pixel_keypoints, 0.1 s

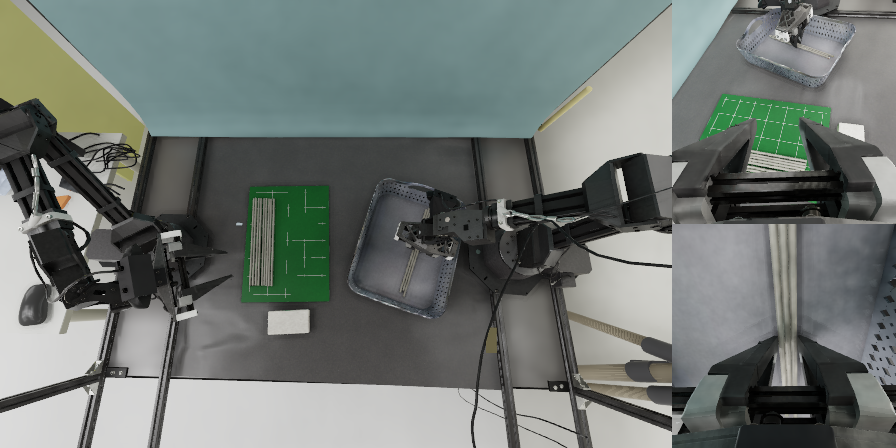R 230 65 807, 1 28 96, 93 36 -12, 18. L -213 78 542, 84 -16 52, 27 95 -14, 39. Camera 809, 0 -27 -96

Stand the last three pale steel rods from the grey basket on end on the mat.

R595518487577531489587536490 L314586500392586500385537501
